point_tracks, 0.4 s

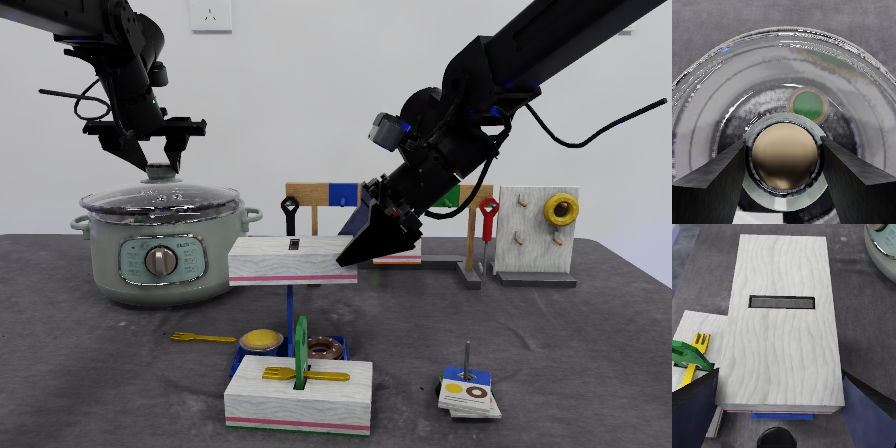R 11 27 565, -75 65 13, -3 -24 97, 72. L -271 -89 770, 2 62 79, 100 2 -5, 46. Camera 309, 0 -97 -25
0: (427.3, 178.1, 0.549)
1: (347.8, 260.7, 0.520)
2: (343.6, 237.4, 0.609)
10: (134.1, 103.6, 0.676)
11: (181.6, 166.6, 0.769)
12: (139.9, 166.0, 0.772)

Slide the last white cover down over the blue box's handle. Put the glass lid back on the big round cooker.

0: (423.3, 178.7, 0.550)
1: (342.2, 254.8, 0.541)
2: (339.9, 241.3, 0.591)
10: (138.0, 98.0, 0.680)
11: (171.0, 158.2, 0.778)
12: (158.4, 158.0, 0.779)
